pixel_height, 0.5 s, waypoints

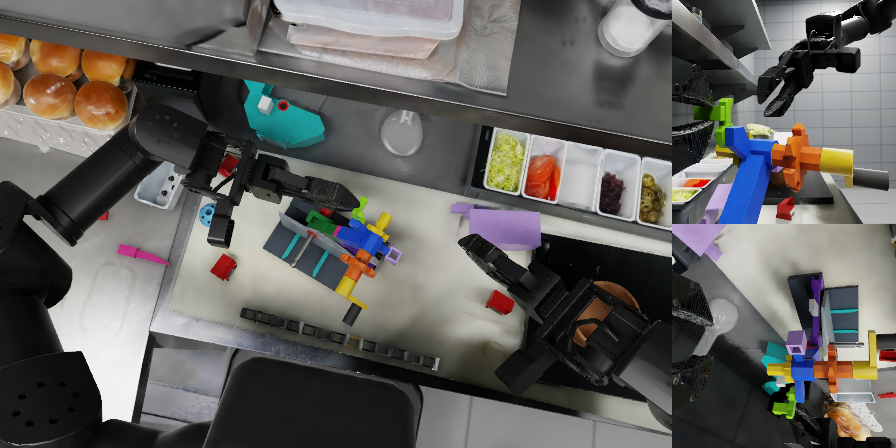R 205 829 169, -51 61 60, -54 -77 32, 29. L 29 837 241, 96 1 -28, 0 100 3, 14. Camera 1110, 0 97 24, 100 0 0

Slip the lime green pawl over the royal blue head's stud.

R469246281500500500501 L355203276508498512486
